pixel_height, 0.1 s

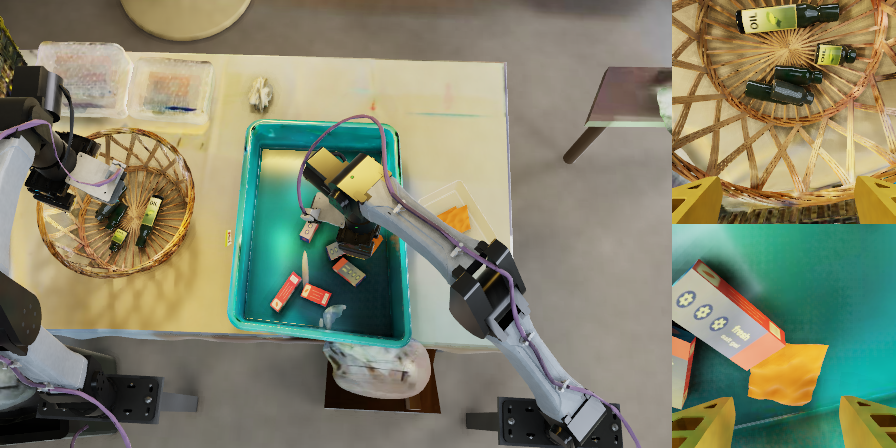R 52 1076 321, 9 100 -2, 29 -1 96, 50. L -425 936 371, -3 100 5, -33 4 -94, 63. Camera 1116, 0 95 30, 100 0 0

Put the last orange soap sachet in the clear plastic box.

R366236030499500498501 L080181181500500500499
